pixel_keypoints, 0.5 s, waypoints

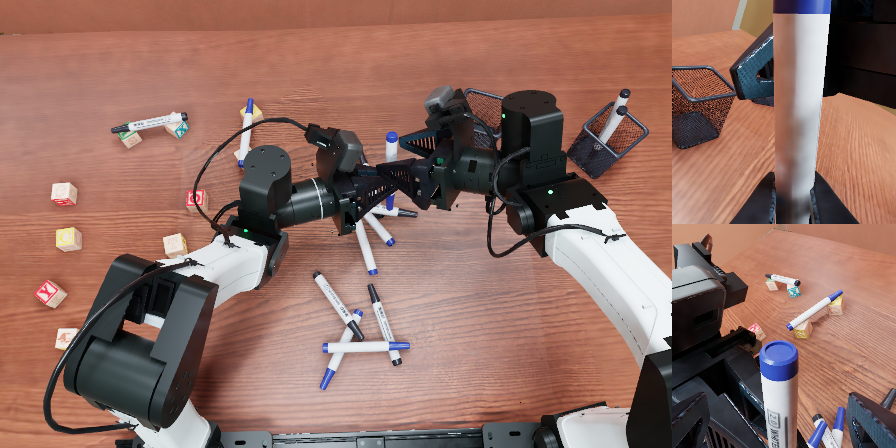R 83 -86 750, -85 -19 50, 50 -61 61, 65. L 74 -59 785, 95 -24 20, 31 66 -68, 13. Camera 896, -3 -35 -94

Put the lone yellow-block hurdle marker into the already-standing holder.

R642414501540424499569369503 L473471496559451499554439488
